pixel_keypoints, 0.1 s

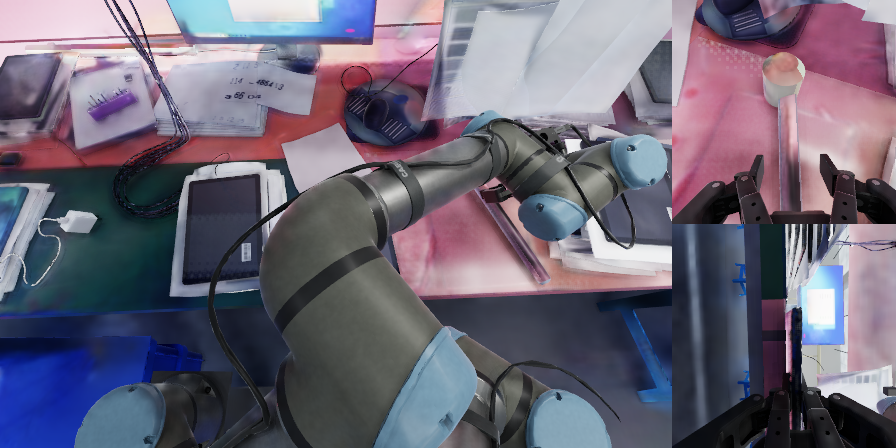R 75 197 727, -14 -90 41, -2 -41 -91, 10. L 368 -80 774, -18 0 98, 91 -38 17, 64. Camera 750, -2 -42 -91

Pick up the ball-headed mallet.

R545726500534638494535635507 L685443550663443542637461544
